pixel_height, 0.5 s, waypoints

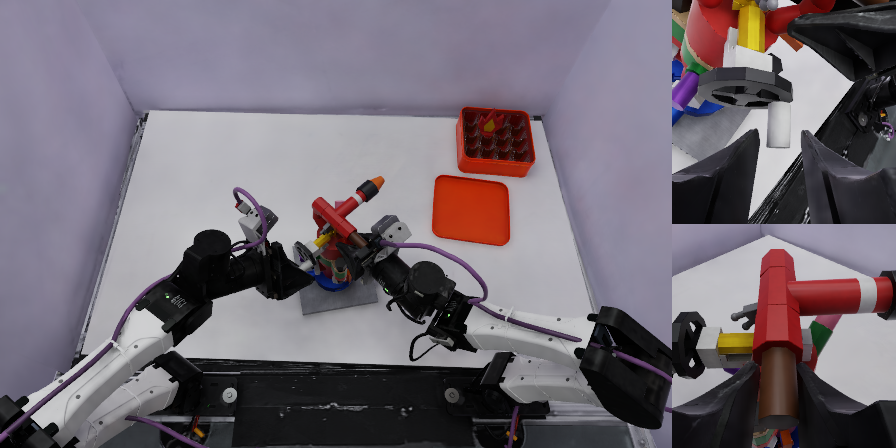R 25 748 407, -67 -1 74, 74 1 67, 23. L -59 767 349, 83 34 45, 56 -56 -61, 30. Camera 965, 0 86 51, 100 0 0

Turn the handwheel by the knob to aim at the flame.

R348241217500500500477 L301263218511495501499
